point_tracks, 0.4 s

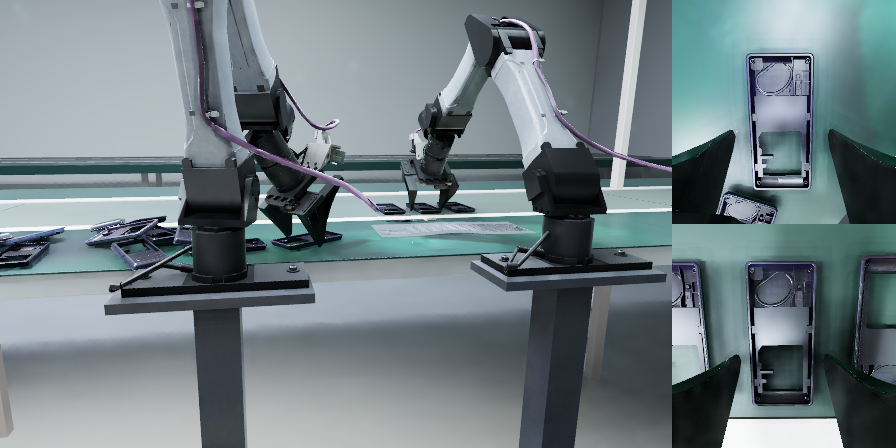R 229 -50 1140, -10 66 75, 99 -3 15, 75. L -56 15 792, 45 69 57, 68 15 -72, 86. Camera 192, 0 -98 -20
0: (438.2, 169.0, 1.051)
1: (407.7, 204.7, 1.133)
2: (443.3, 203.8, 1.148)
10: (268.1, 182.3, 0.724)
11: (324.0, 237.8, 0.754)
12: (286.4, 227.8, 0.831)

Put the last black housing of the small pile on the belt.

0: (438.2, 169.0, 1.051)
1: (407.5, 204.7, 1.133)
2: (443.4, 203.8, 1.148)
10: (268.4, 182.1, 0.725)
11: (310.7, 233.4, 0.782)
12: (298.8, 230.2, 0.806)
